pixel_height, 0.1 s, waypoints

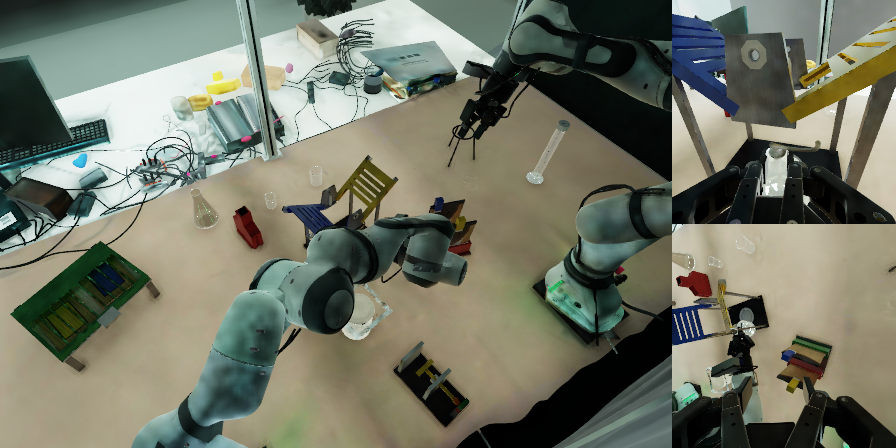R 364 777 888, -36 91 -21, 82 42 40, 61. L 62 1058 751, -74 34 58, 61 -1 79, 23. Camera 1154, 0 80 60, 100 0 0

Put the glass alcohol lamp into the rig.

R470135376499499501501 L349230095499501500477
